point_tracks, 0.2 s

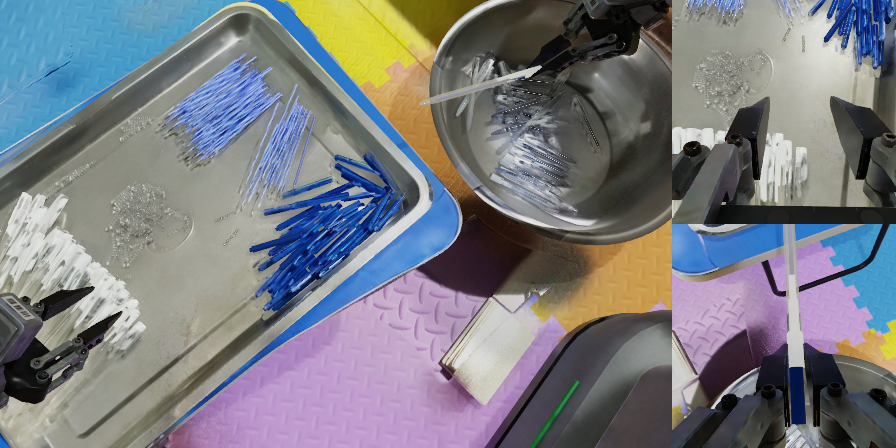R 255 -196 715, -61 38 70, -31 -92 23, 11. L -244 84 575, 42 -33 85, 78 61 -14, 39. Camera 734, 1 -25 -97
0: (626.1, 9.9, 0.631)
1: (539.8, 80.8, 0.712)
2: (530.5, 60.1, 0.719)
10: (-10.5, 369.7, 0.474)
11: (120.0, 323.7, 0.571)
12: (78.8, 287.3, 0.580)

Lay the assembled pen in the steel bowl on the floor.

0: (675.2, 10.5, 0.650)
1: (581.8, 71.1, 0.735)
2: (577.1, 57.7, 0.740)
10: (-10.2, 369.2, 0.474)
11: (120.7, 323.8, 0.571)
12: (78.9, 286.7, 0.580)
